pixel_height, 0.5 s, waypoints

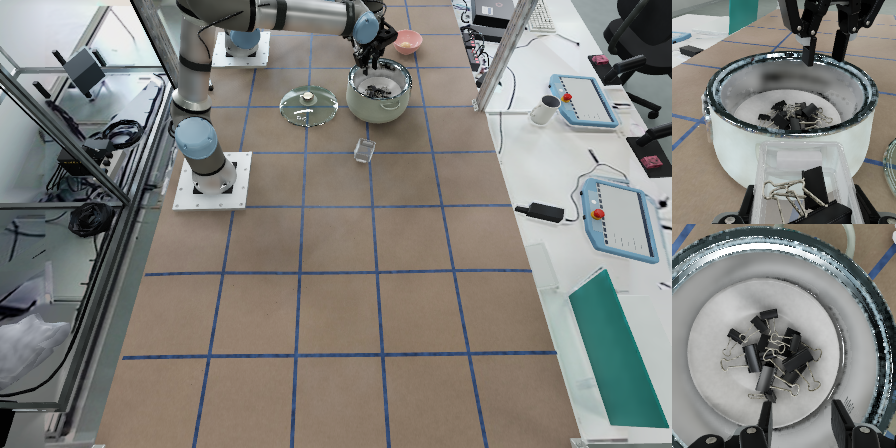R 121 840 1114, 6 100 -2, -77 3 -64, 44. L 99 867 1309, 27 46 -85, -95 0 -30, 64. Camera 1015, 0 88 48, 100 0 0

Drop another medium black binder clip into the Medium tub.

R374087114522437517501 L361043147500500500460
